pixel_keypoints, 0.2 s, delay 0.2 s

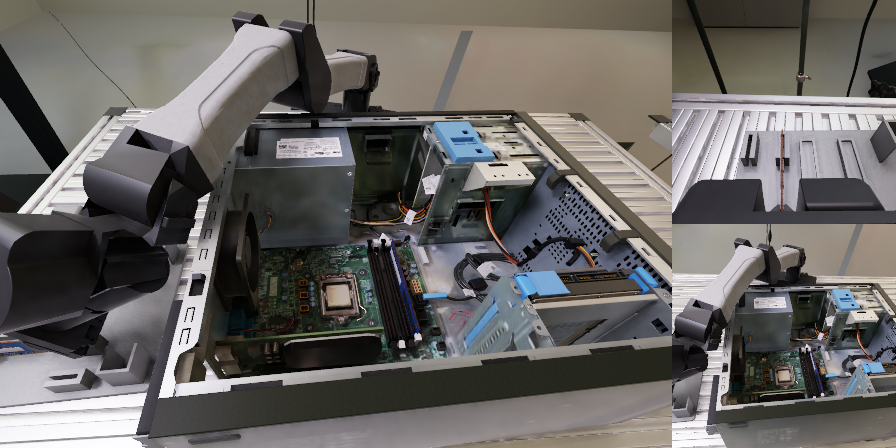R -317 130 341, -90 38 23, -12 -71 69, 2. Camera 382, 5 -69 -73

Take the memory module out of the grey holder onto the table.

R289625492201690495210666487
